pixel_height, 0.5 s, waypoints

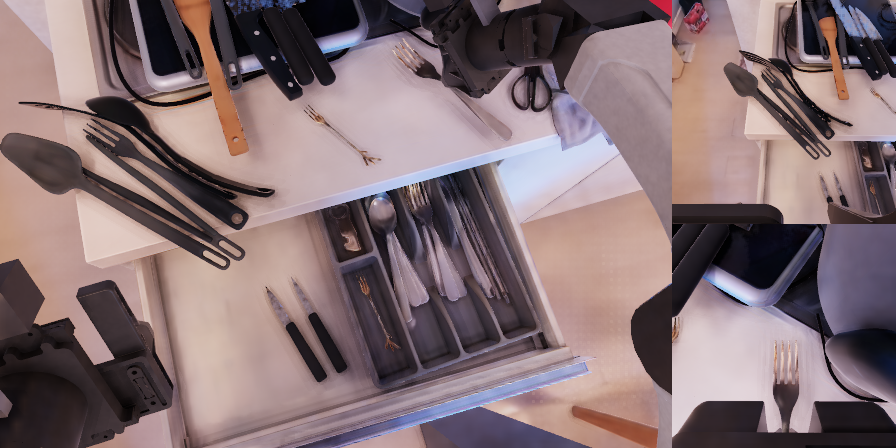R 150 571 344, -45 79 41, 67 -1 74, 5. L -185 397 1, -21 70 68, 96 0 29, 74. Camera 792, 0 97 25, 100 0 0

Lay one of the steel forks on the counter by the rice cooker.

R446087200497500499513 L099352395500500500500
